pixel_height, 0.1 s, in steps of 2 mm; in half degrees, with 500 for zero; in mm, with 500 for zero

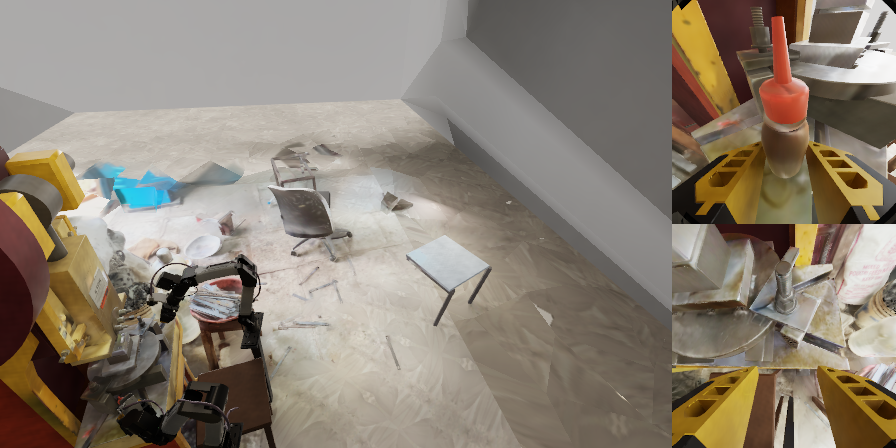R -770 1180 958, -58 77 -26, -33 7 94, 58. L -764 1261 590, -79 28 54, 56 0 83, 38. Camera 2108, 0 58 82, 100 0 0

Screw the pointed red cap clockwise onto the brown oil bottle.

R162304486500503503508 L127413422503497500490
